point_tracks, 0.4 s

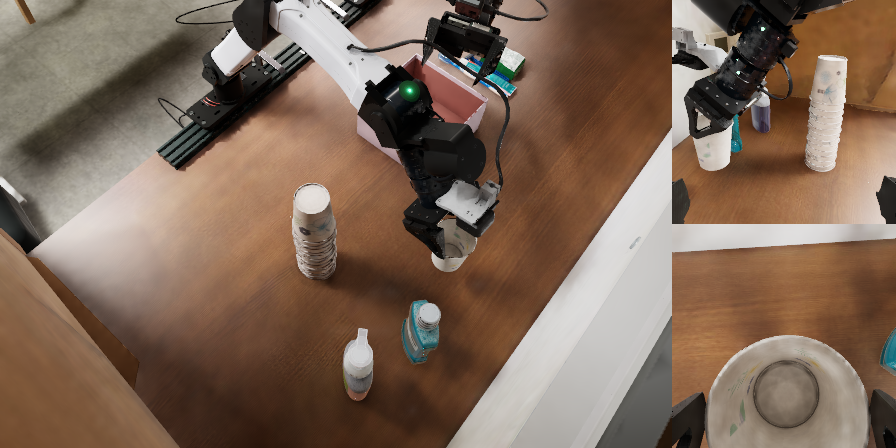R 190 20 795, 42 72 55, -69 65 -33, 75. L 194 -263 835, -44 81 -39, -90 -41 18, 91. Camera 871, 0 -46 -89
0: (431.0, 178.7, 0.729)
1: (471.9, 217.3, 0.811)
2: (435.9, 256.0, 0.780)
10: (474.5, 22.7, 0.882)
11: (420.2, 57.2, 0.845)
12: (482.0, 80.0, 0.825)

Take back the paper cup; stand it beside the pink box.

0: (424.3, 198.1, 0.771)
1: (458.8, 235.3, 0.855)
2: (426.4, 269.3, 0.823)
10: (474.5, 22.6, 0.882)
11: (420.0, 57.0, 0.845)
12: (482.3, 80.1, 0.825)
